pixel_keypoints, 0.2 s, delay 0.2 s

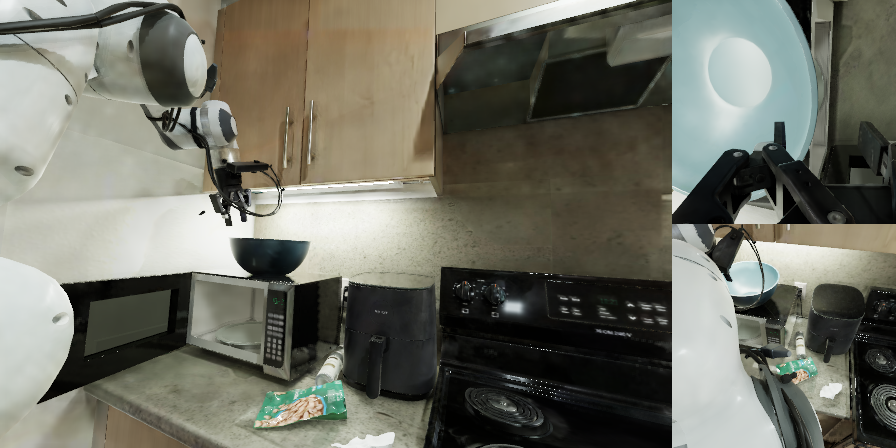R -311 -8 846, 11 97 20, -45 23 -86, 57. Camera 391, 4 -100 8

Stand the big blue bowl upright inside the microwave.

R396443507410497499394503507
